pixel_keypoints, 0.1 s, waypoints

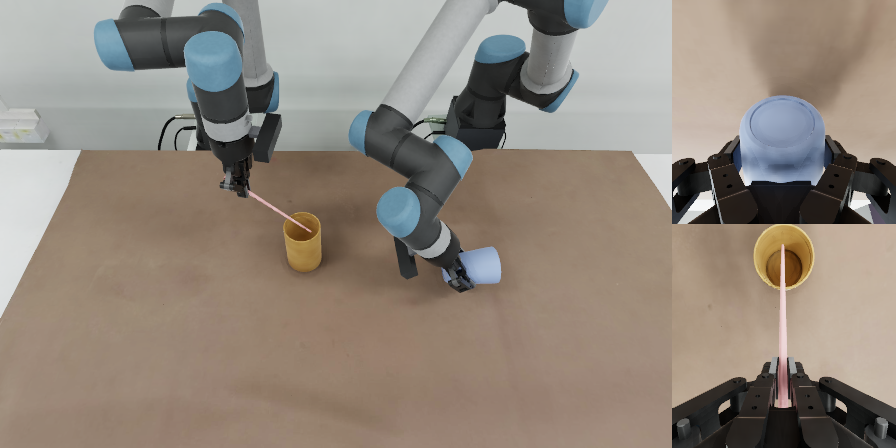R -181 -71 836, -3 58 82, -16 80 -57, 7. L 276 96 920, 60 42 68, -8 -81 58, 65. Camera 870, 1 -58 -81

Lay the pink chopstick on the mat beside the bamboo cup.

R370362486395429482391439486 L599523480622544470627571494
